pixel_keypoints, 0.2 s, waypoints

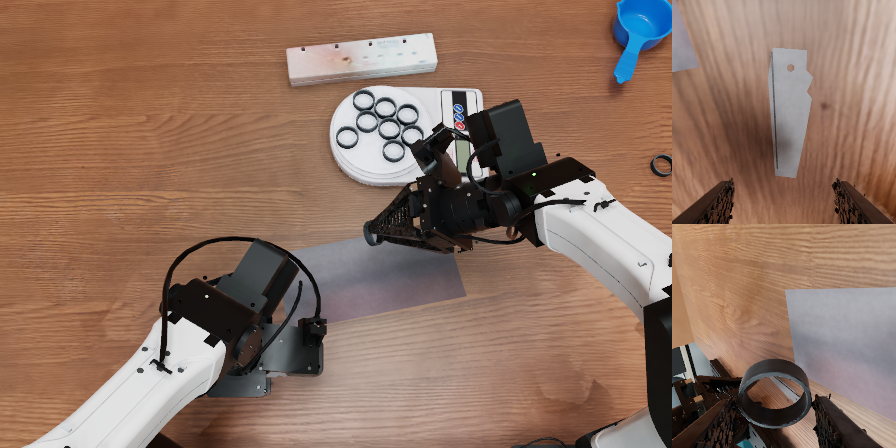R 55 9 831, -80 23 55, 60 27 75, 31. L -111 171 841, 1 34 94, 2 94 -34, 43. Camera 901, -1 -33 -94

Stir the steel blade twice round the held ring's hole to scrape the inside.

R632473499539506514549512486 L398681500411746499412664501
